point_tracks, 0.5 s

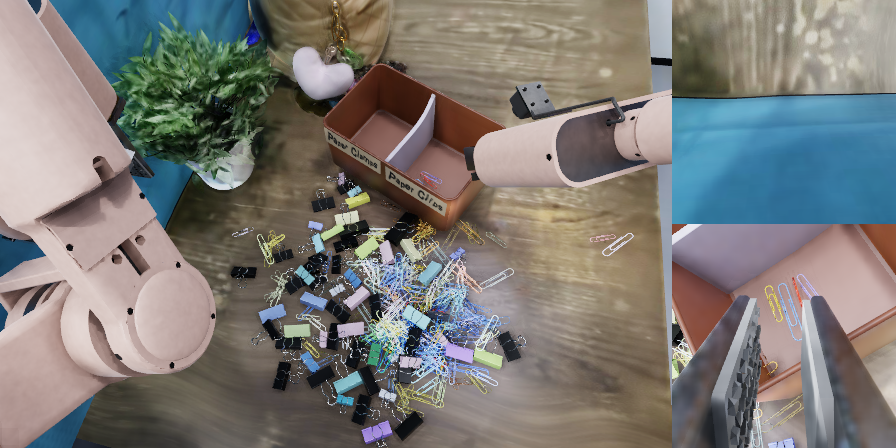R 161 -75 522, -33 -5 94, 92 -25 30, 12. L -210 -16 458, 11 43 89, -22 89 -40, 82. Camera 592, -11 -43 -90
0: (567.4, 144.4, 0.409)
1: (469.8, 159.2, 0.517)
2: (493.7, 153.2, 0.527)
10: (34.3, 132.0, 0.350)
11: (96.9, 255.4, 0.437)
12: (139.3, 163.3, 0.478)

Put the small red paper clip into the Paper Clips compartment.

0: (581.7, 140.8, 0.421)
1: (487.5, 156.2, 0.532)
2: (512.5, 153.8, 0.541)
10: (34.5, 131.9, 0.350)
11: (97.1, 255.3, 0.437)
12: (139.5, 163.2, 0.478)
